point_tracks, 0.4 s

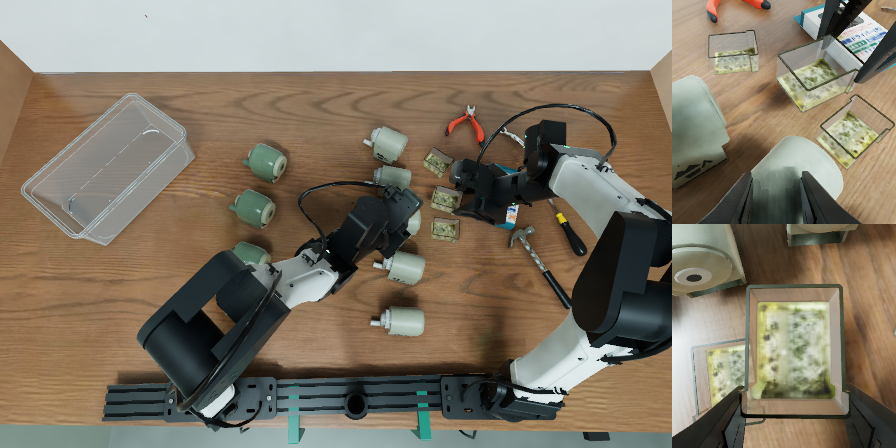R 257 -45 783, -53 13 84, 28 -90 32, 47. L 131 -19 758, 64 -35 68, 67 70 -27, 24. Camera 795, -1 -35 -94
0: (514.6, 189.7, 0.683)
1: (457.9, 216.4, 0.773)
2: (463.6, 187.8, 0.794)
10: (366.0, 237.4, 0.676)
11: (409.6, 222.4, 0.752)
12: (393.7, 207.0, 0.764)

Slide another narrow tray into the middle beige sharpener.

0: (510.8, 174.2, 0.708)
1: (457.9, 199.8, 0.801)
2: (463.5, 177.6, 0.820)
10: (362.0, 244.2, 0.691)
11: (402.9, 231.8, 0.773)
12: (387.5, 216.7, 0.785)
